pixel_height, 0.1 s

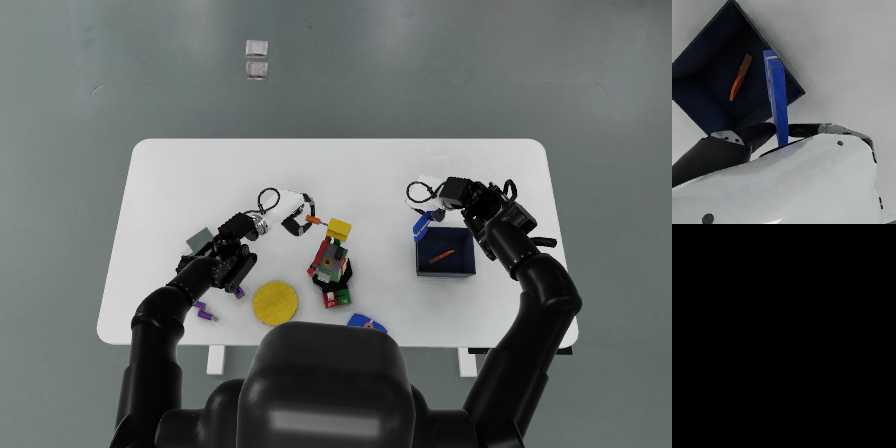R 201 1093 491, 11 99 -12, -74 16 65, 6, tips -20 120 199, -21 156 219, -32 110 174, -53 115 167, -72 125 156. L -79 1123 498, 73 68 -11, 30 -18 94, 13, tips 30 117 189, 33 168 199, 39 126 149, 60 131 142, 82 135 135. Camera 1221, -2 92 40, 100 2 0

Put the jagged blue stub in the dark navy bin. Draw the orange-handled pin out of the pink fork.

R431217128499502498494t500500500i500500500m500500500r500500500 L312219098500500500487t500500500i500500500
